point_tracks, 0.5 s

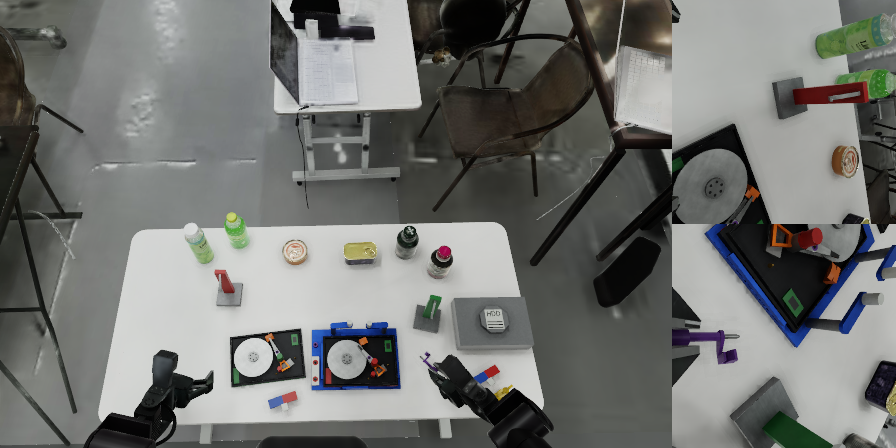R 268 392 1364, -40 -15 90, 73 -65 21, 12. L -356 355 1276, 19 -29 94, 97 22 -13, 105. Camera 1437, 0 -49 -87
0: (464.8, 391.2, 1.256)
1: (432.4, 375.2, 1.361)
2: (440.7, 366.7, 1.368)
10: (169.1, 395.4, 1.163)
11: (216.6, 372.6, 1.267)
12: (169.9, 359.9, 1.284)

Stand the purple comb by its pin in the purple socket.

0: (453.7, 386.3, 1.242)
1: (423.2, 368.6, 1.348)
2: (426.8, 361.9, 1.349)
10: (169.0, 395.4, 1.163)
11: (216.6, 372.6, 1.267)
12: (169.8, 359.9, 1.284)
